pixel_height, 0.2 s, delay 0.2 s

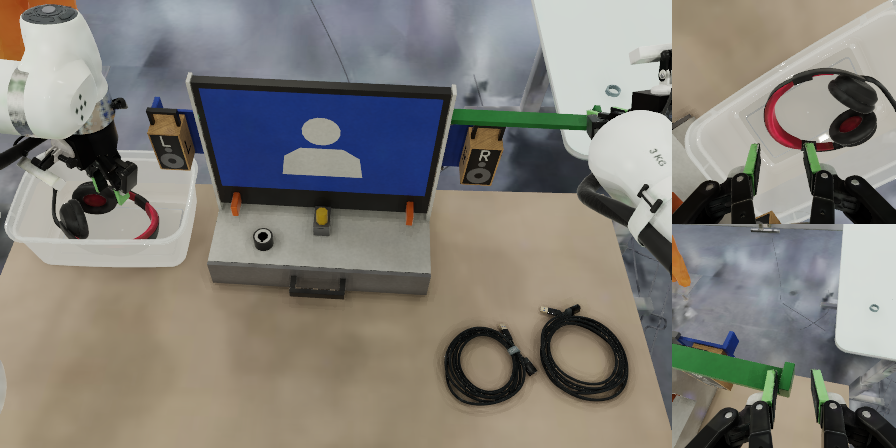R 417 670 678, -15 58 80, 98 0 18, 30. L -391 830 660, -5 100 -8, -86 0 51, 40. Camera 1009, 0 82 58, 100 0 0

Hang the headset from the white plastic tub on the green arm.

R605117339500500500499 L119200152499498501499
